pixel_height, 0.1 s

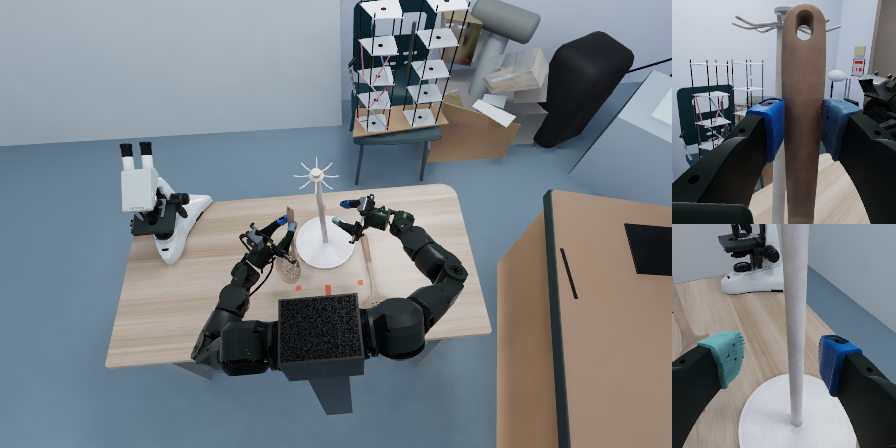R -11 948 568, -91 17 38, 39 0 92, 51. L -144 876 496, 64 -34 70, 73 -2 -68, 24. Camera 1219, -2 87 49, 100 2 0

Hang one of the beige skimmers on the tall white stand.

R340213272500500500499 L290221351504501498476
